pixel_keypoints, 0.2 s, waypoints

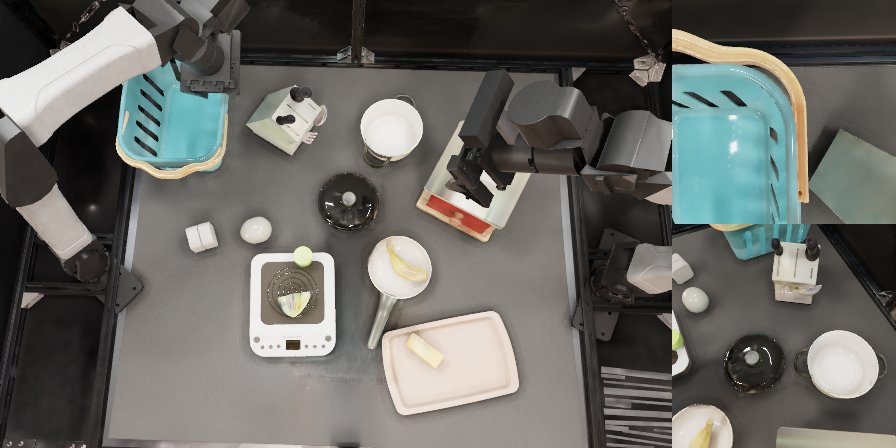R 186 -86 762, -64 -12 76, 43 -88 22, 73. L -201 -223 898, 1 -10 99, 100 4 -1, 44. Camera 956, 0 -24 -97

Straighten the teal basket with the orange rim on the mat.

R703418500 L348284427399289429357289438
